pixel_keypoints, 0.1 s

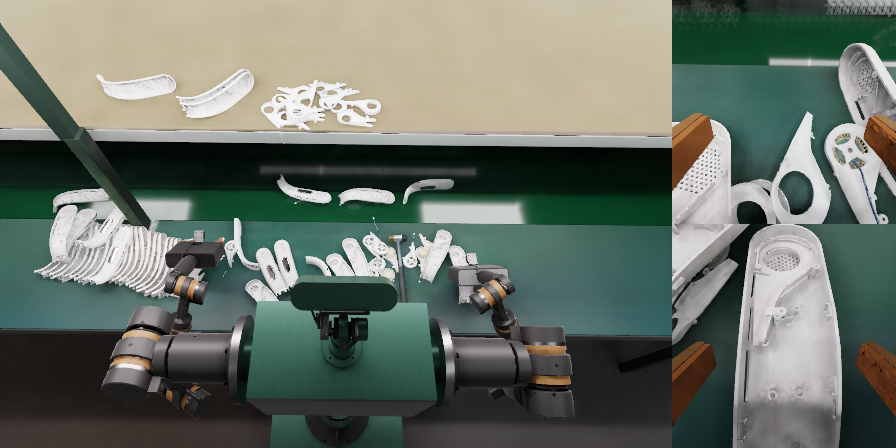R 399 144 1234, -3 -1 100, 100 -3 3, 68. L -408 52 1260, 2 -35 94, 100 1 -2, 72. Camera 1187, 1 -51 -86

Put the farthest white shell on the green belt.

R640579509613573509638571508
